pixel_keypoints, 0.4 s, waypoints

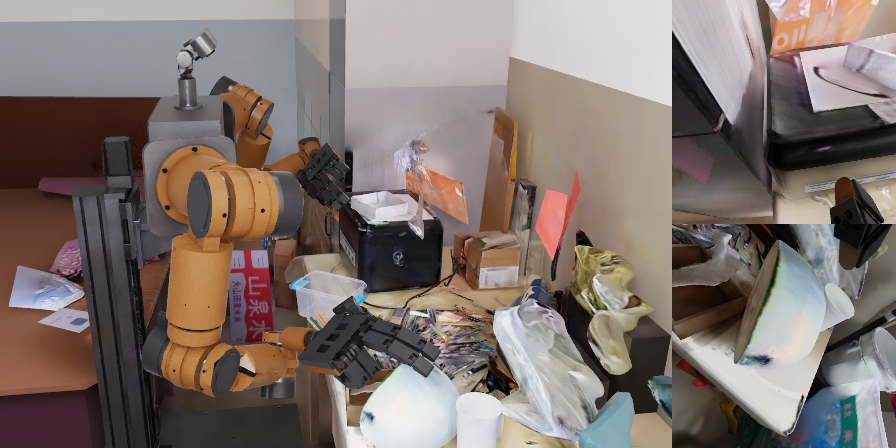R 130 279 1355, 76 57 30, -12 -33 94, 150, tips -94 -46 167, -184 -207 116, -160 -231 112, -38 -91 42, -19 -109 34. L 12 -79 2353, 56 75 35, 59 -7 -80, 151, tips -94 46 167, -183 208 116, -159 231 112, -37 91 42, -19 109 35. Camera 984, 0 -94 -34

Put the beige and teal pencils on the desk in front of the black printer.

L475431499513460497484477497
